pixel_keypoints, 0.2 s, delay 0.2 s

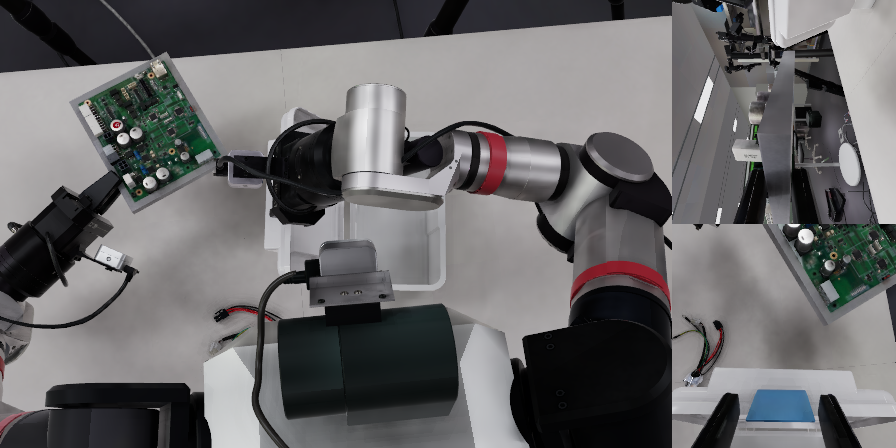R -74 -51 968, -48 12 87, 1 -99 15, 58. L -320 -60 1021, 70 -70 12, -1 16 99, 16. Camera 1212, 0 -15 -99

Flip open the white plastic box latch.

R485414478443480481444400480 L217525500281439492277435508
